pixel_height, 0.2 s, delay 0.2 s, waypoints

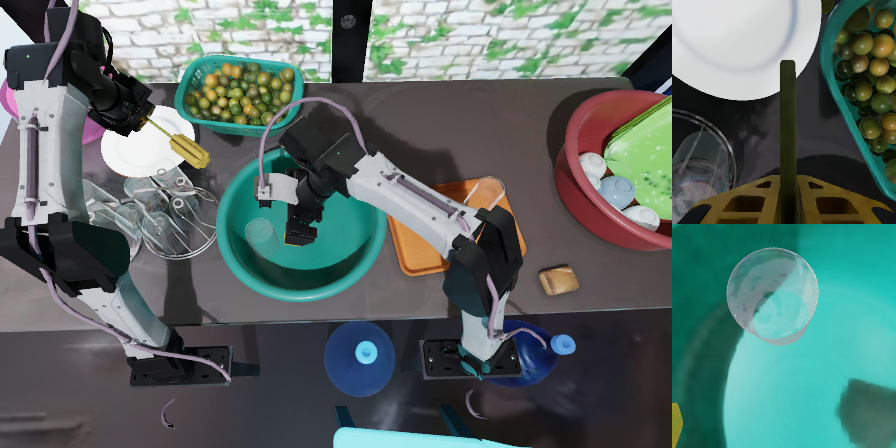R -94 663 303, -52 85 -5, -6 3 100, 93. L -381 564 473, -5 90 43, 58 -33 75, 5. Camera 823, 0 92 39, 100 0 0

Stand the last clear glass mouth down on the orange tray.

R273219152500485505501 L143115259500499500495
